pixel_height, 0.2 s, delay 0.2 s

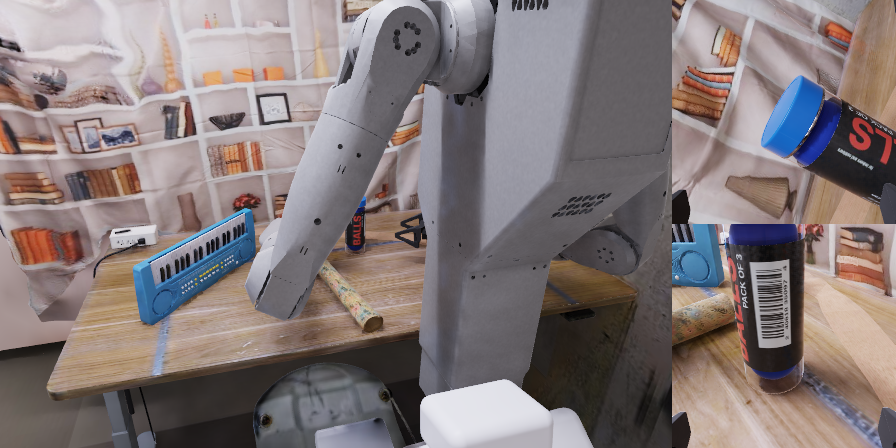R 204 587 1317, -95 12 30, 30 3 95, 89. L -5 502 1269, 64 -3 77, 41 86 -31, 89. Camera 678, 0 40 92, 100 0 0

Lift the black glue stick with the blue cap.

R395230086503490504500 L335212170527500535499
